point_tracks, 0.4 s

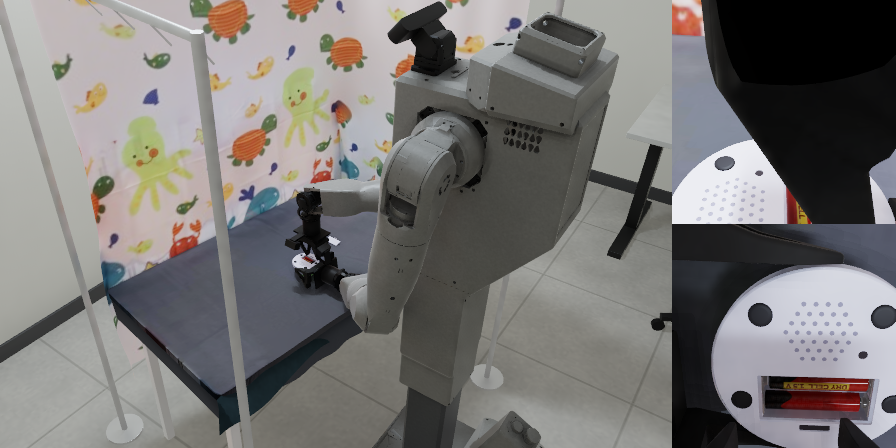R -75 99 2056, 2 84 54, -76 -34 56, 43. L -94 130 2060, -72 -30 63, 69 -43 58, 89. Base. Camera 1309, 0 -83 -56
0: (311.5, 223.2, 1.991)
1: (320.3, 257.8, 2.038)
2: (306.1, 250.8, 2.073)
10: (333.6, 276.6, 1.985)
11: (319.0, 256.0, 2.092)
12: (295.3, 271.6, 2.028)
base: (0.000, 0.000, 0.000)

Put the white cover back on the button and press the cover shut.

0: (316.4, 205.9, 2.019)
1: (329.3, 240.4, 2.066)
2: (309.2, 230.6, 2.115)
10: (333.6, 277.3, 1.986)
11: (318.6, 257.2, 2.092)
12: (296.1, 271.7, 2.032)
